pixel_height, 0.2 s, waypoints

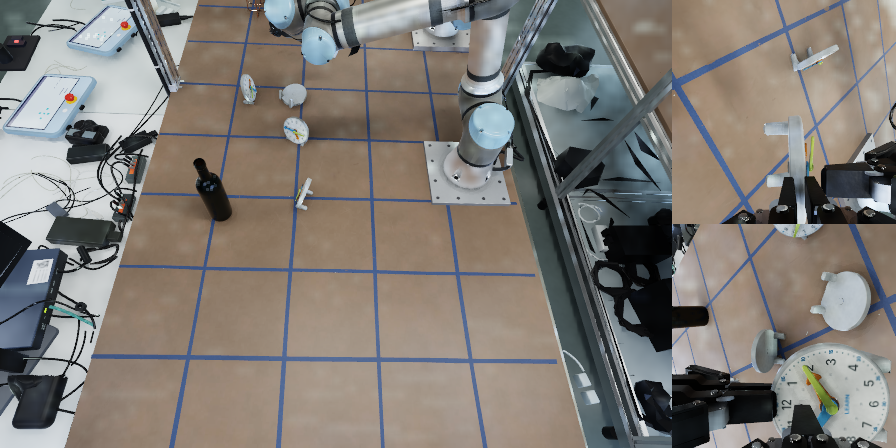R 0 776 1125, -30 71 -64, 31 70 64, 0. L -21 777 1087, 31 71 63, 31 -70 64, 10. Camera 1008, 3 88 48, 100 -4 0

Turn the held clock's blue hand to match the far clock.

R327035230500500500501 L320040231500500500490
